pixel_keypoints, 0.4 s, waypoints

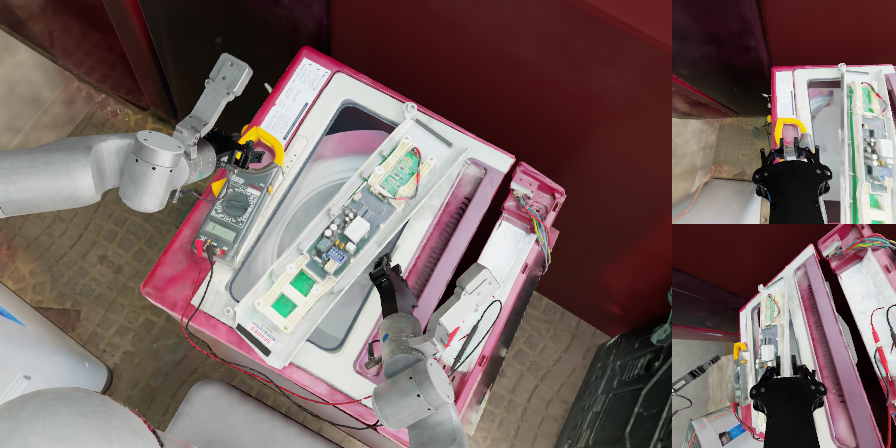R 82 65 1087, -3 -55 83, 60 65 46, 20. L -146 -123 1116, 30 -24 92, 88 45 -17, 17. Camera 1134, -1 -31 -95

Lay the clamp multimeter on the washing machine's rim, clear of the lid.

R562643500545550499562578501 L363395522409385521386369521
